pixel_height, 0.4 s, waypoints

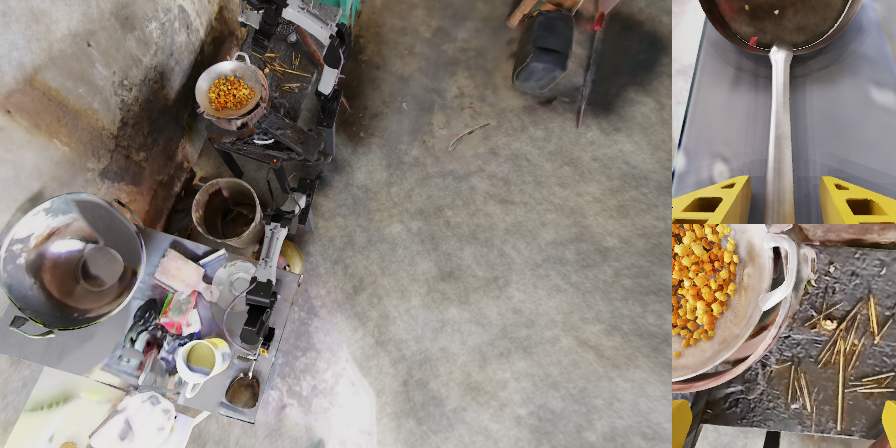R -289 1157 1032, -42 90 10, 23 0 97, 94. L -258 1226 -103, -18 71 -68, -97 0 25, 34. Camera 1458, 0 97 25, 100 0 0

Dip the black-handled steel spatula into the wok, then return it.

R261041301500500500500 L258340272498500501501
